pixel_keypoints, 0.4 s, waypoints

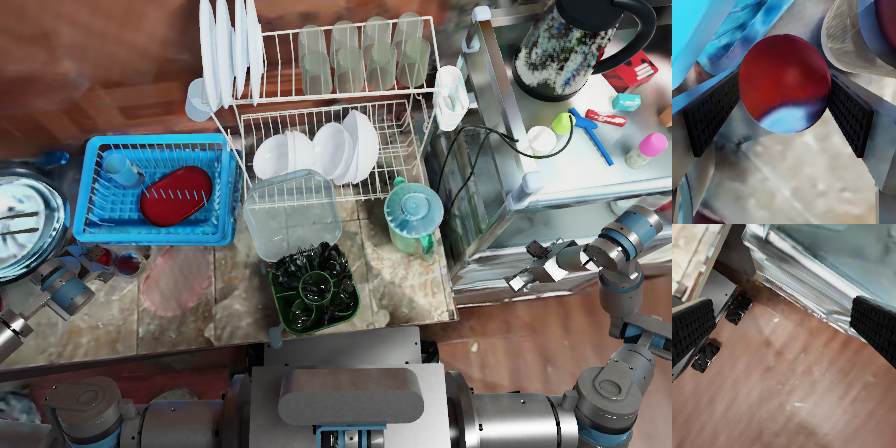R 433 100 1164, -1 14 99, 78 -62 10, 92. L -610 93 1302, -17 0 99, 69 71 12, 58. Camera 1321, -1 -34 -94

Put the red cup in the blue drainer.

R707559500 L249557486273566486255540488
